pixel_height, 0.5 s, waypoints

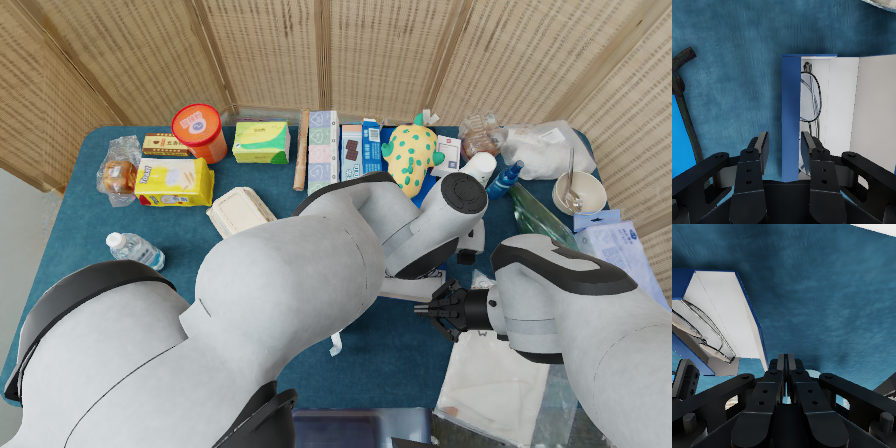R 186 779 111, -68 72 10, -15 -1 -99, 1. L 178 782 231, 0 100 1, -14 1 -99, 30. Camera 845, 0 93 37, 100 0 0

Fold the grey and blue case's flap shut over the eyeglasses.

R424302069500500500499 L370238148498501500499
